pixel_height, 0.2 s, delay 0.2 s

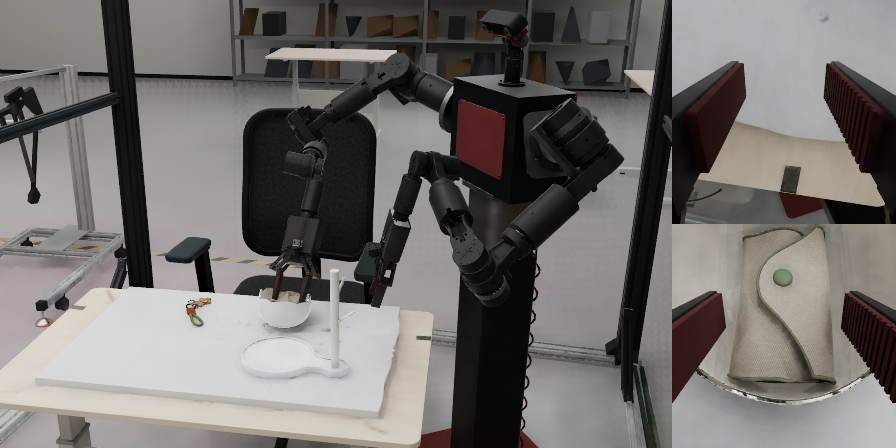R -124 861 1787, -22 83 -51, -91 1 41, 69. L 97 810 1697, -25 97 7, -5 -8 100, 48. Camera 920, 0 34 94, 100 0 0

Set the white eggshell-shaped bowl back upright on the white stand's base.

R282272126498505502501 L366293118499509503502
